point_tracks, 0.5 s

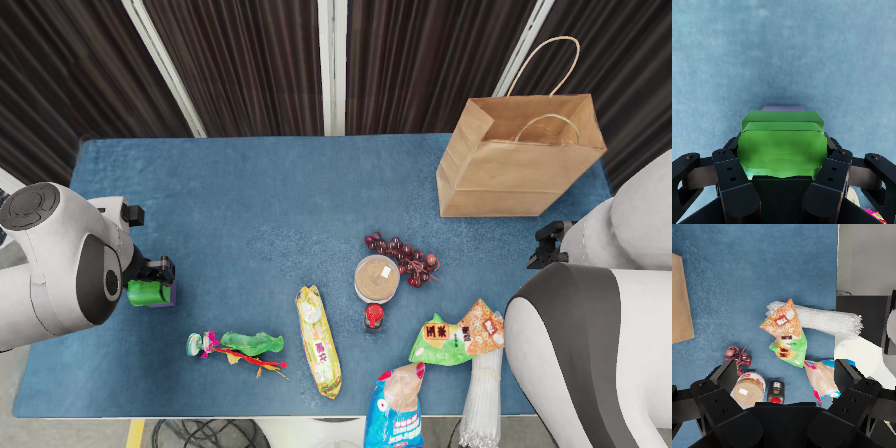R 255 95 548, 3 39 92, -2 92 -39, 85. L -344 106 809, 2 39 92, 99 -11 2, 60. Camera 857, -2 -38 -92
0: (589.4, 273.6, 0.438)
1: (535.0, 260.6, 0.569)
2: (548.3, 344.5, 0.528)
10: (116.2, 261.6, 0.699)
11: (169.7, 279.6, 0.810)
12: (125.6, 284.7, 0.808)

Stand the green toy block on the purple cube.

10: (116.2, 261.1, 0.699)
11: (159.1, 280.0, 0.810)
12: (137.0, 282.4, 0.810)
